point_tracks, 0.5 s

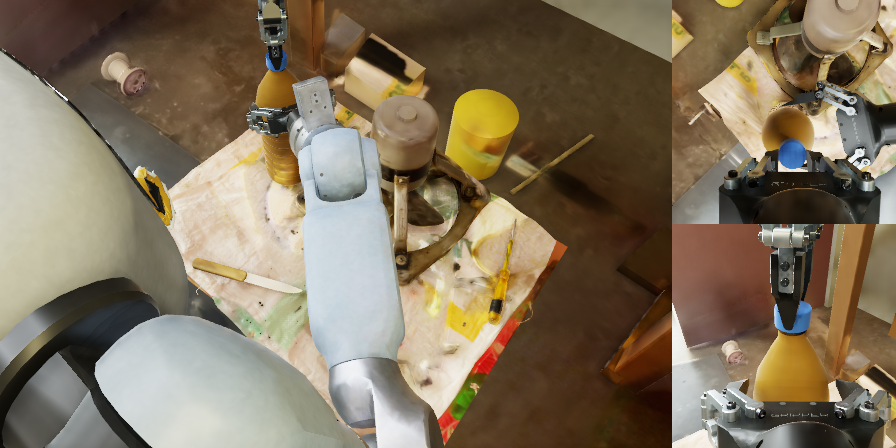R -87 -204 1001, -31 -46 83, 93 -31 18, 93. L -88 -249 928, 0 53 85, 11 85 -52, 30. Camera 959, 0 -52 -86
0: (301.7, 120.6, 0.901)
1: (247.9, 106.5, 0.991)
2: (314.8, 87.5, 1.012)
10: (269.7, -11.6, 0.825)
11: (277.6, 68.8, 0.914)
12: (275.7, 44.9, 0.941)

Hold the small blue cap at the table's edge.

0: (307.0, 126.8, 0.875)
1: (247.9, 111.9, 0.963)
2: (322.8, 90.2, 0.985)
10: (268.4, -31.9, 0.800)
11: (276.8, 50.6, 0.892)
12: (275.1, 30.0, 0.914)
